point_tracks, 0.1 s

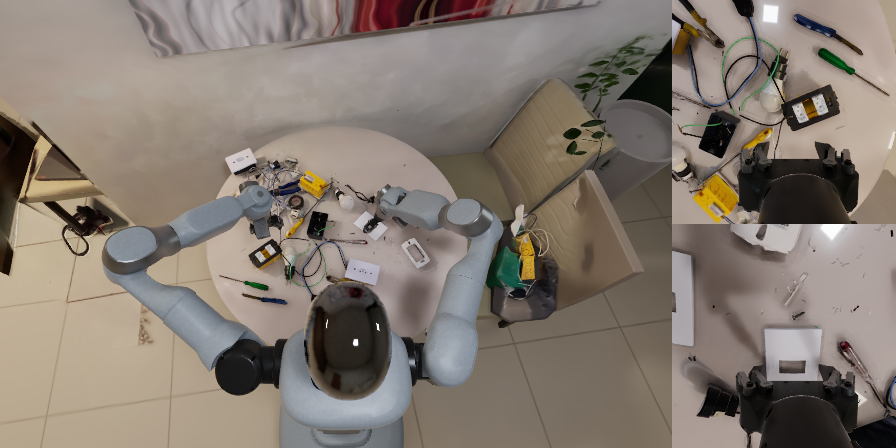R 143 7 1543, -19 29 94, -67 66 -34, 79. L -237 27 1350, 0 31 95, -96 26 -8, 70. Camera 1378, 0 -46 -89
0: (379.8, 216.5, 1.431)
1: (378.7, 217.7, 1.560)
2: (363.2, 233.7, 1.526)
10: (263.6, 221.0, 1.235)
11: (257.3, 234.8, 1.346)
12: (281.9, 228.3, 1.354)

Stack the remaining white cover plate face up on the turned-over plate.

0: (380.5, 215.9, 1.425)
1: (376.2, 220.4, 1.548)
2: (366.9, 229.9, 1.528)
10: (263.5, 221.0, 1.235)
11: (257.2, 234.8, 1.346)
12: (281.9, 228.3, 1.353)
